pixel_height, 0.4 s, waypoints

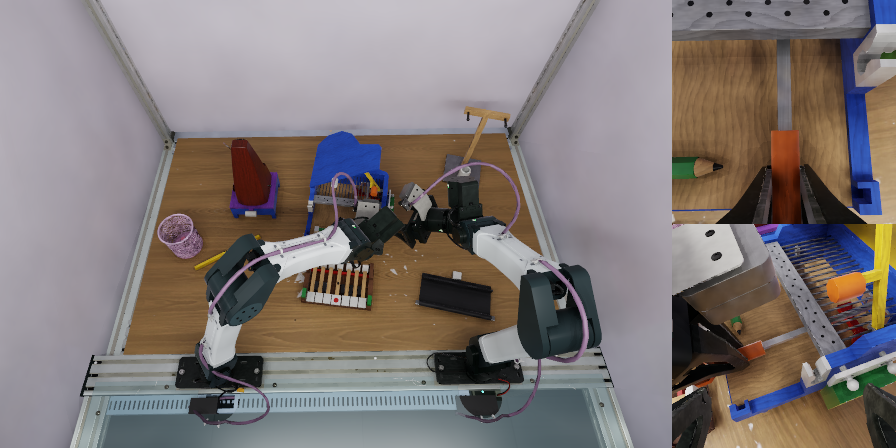R 147 817 487, -77 51 39, 46 2 89, 80. L 66 880 470, 8 80 59, 99 0 -13, 14. Camera 968, -1 87 50, 100 1 0

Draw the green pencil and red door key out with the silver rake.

R397217151500500500501 L363234082498499501486
